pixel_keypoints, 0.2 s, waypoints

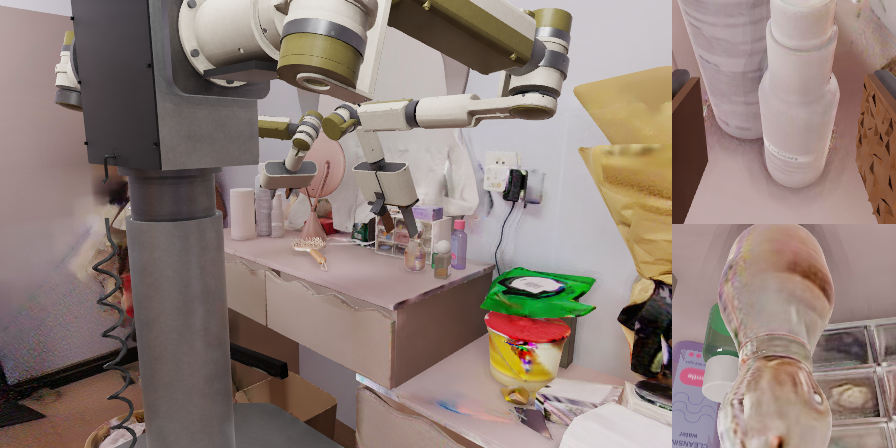R 153 11 1057, 36 82 44, -63 -14 77, 66. L -173 -93 1384, -30 37 88, 94 -6 35, 39. Camera 322, 0 -98 -19

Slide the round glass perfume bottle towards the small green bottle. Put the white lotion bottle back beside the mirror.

R551411484576484490549478480 L453419486454447486438448488
